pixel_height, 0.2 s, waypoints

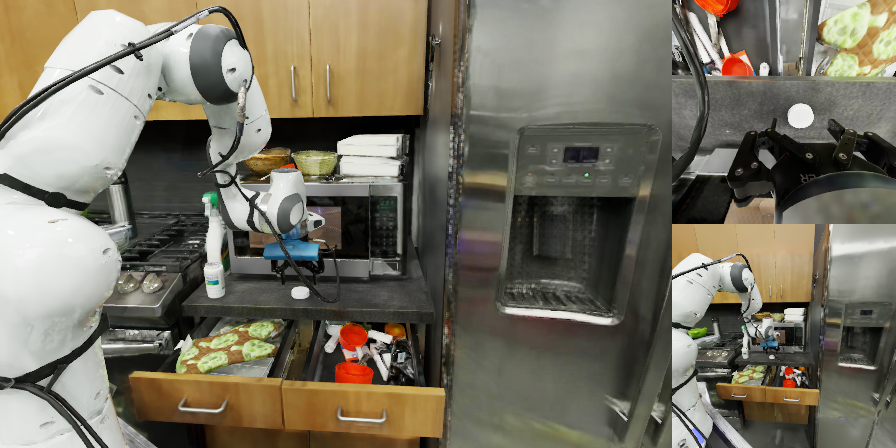R -114 457 983, 3 98 20, -100 1 10, 87. Camera 498, -1 27 96, 100 2 0

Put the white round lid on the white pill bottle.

R301287029500500500500
